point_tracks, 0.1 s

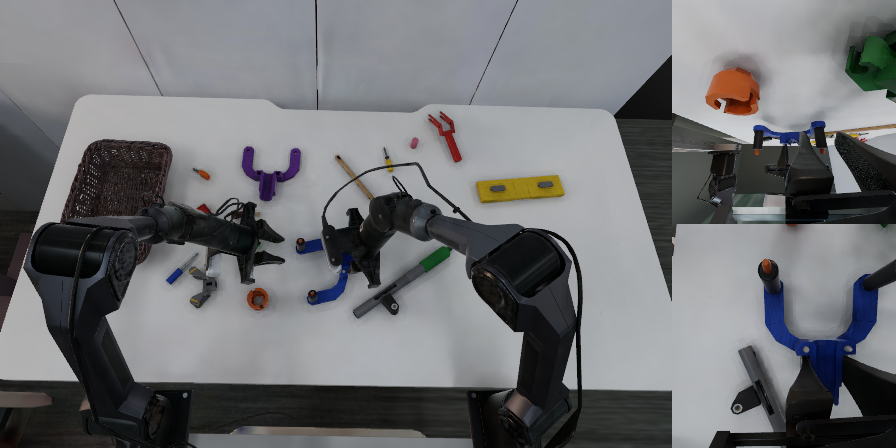R 31 77 911, -28 46 85, -25 -88 39, 36. L -122 54 895, 68 26 68, -5 -91 41, 39. Camera 903, 3 -41 -91
0: (370.7, 236.3, 0.809)
1: (354.4, 273.3, 0.900)
2: (347.5, 248.8, 0.922)
10: (227.0, 235.9, 0.813)
11: (276.8, 236.9, 0.907)
12: (276.7, 263.8, 0.883)

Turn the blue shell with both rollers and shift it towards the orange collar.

0: (370.6, 235.8, 0.809)
1: (351.5, 264.5, 0.907)
2: (349.0, 255.7, 0.914)
10: (227.1, 235.9, 0.813)
11: (276.8, 236.9, 0.907)
12: (276.8, 263.8, 0.883)
